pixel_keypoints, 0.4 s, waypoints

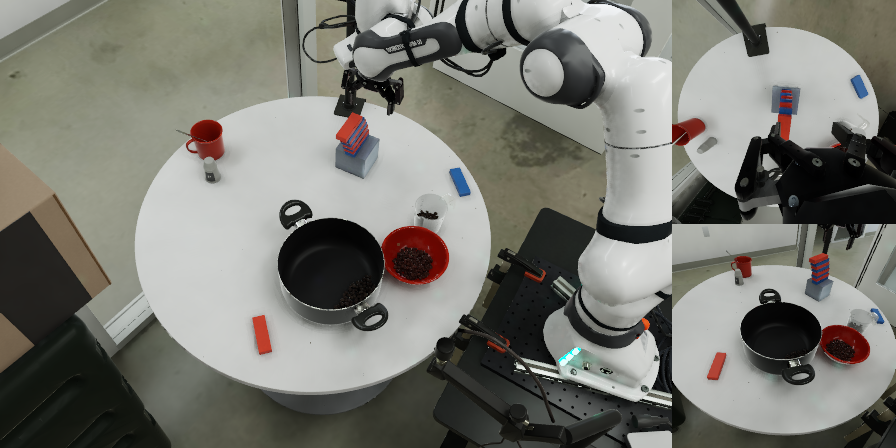R 86 -283 1418, 0 55 83, 92 32 -21, 88. Camera 1243, 1 -57 -82

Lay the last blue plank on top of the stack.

R606318528574371518621372534
